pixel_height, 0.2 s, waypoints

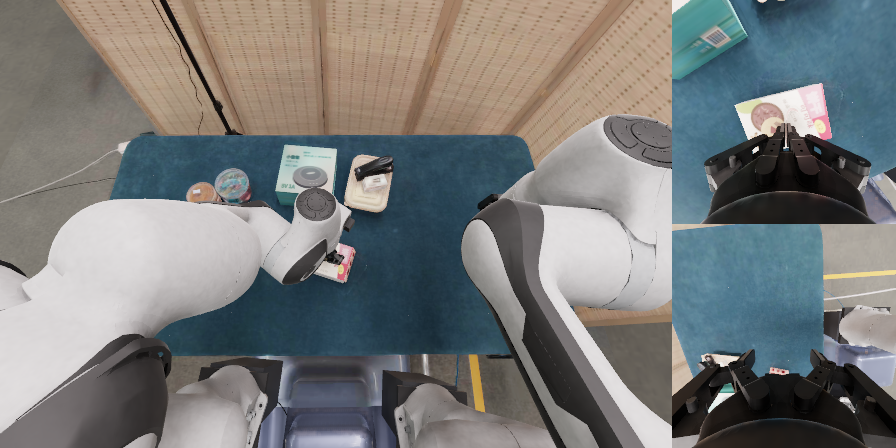R 272 535 163, 0 100 0, -10 0 -100, 85. L -31 785 219, 0 100 0, 85 0 -53, 3. Camera 854, 1 93 37, 100 -1 0

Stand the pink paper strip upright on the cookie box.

L322256069500500500540
